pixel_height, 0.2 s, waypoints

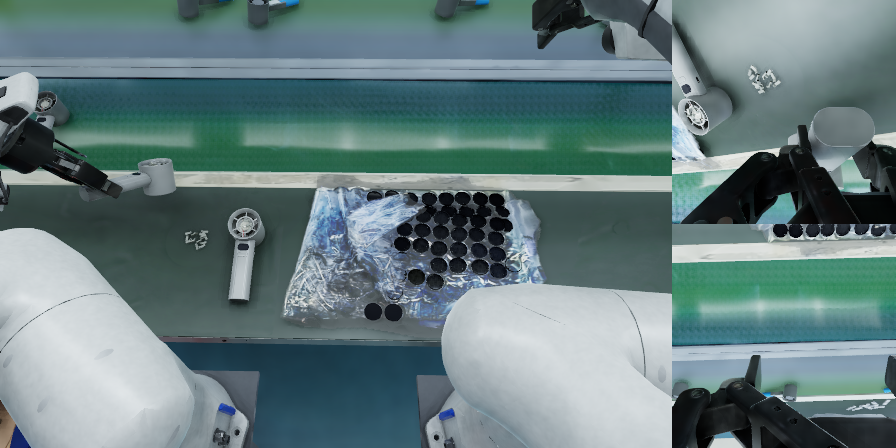R 276 321 464, -1 88 47, -100 -3 4, 88. L -382 588 470, 46 88 12, -79 35 50, 34. Camera 717, -1 83 56, 100 1 0

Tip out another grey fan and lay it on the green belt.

L118204128473480501466
